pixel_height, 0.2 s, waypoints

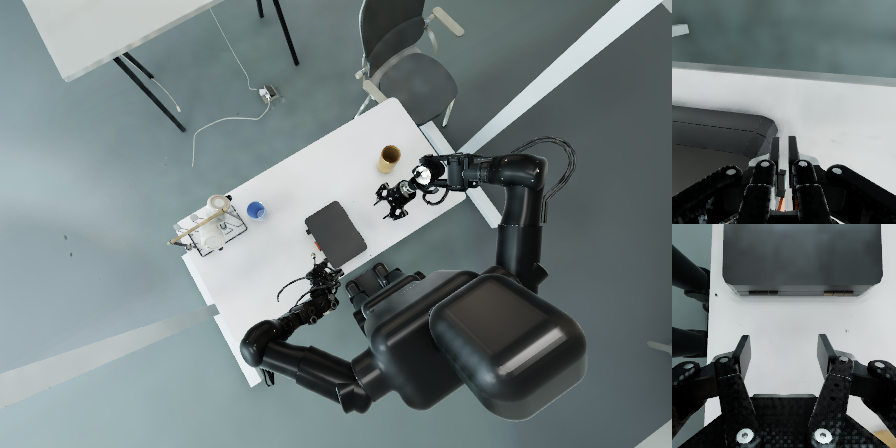R 167 986 198, -41 88 -26, -54 0 84, 59. L -26 1119 -46, 7 96 27, -82 21 -53, 10. Camera 1180, -1 99 15, 100 1 0

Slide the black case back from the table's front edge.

R381210194500500500501 L340275049498500505542
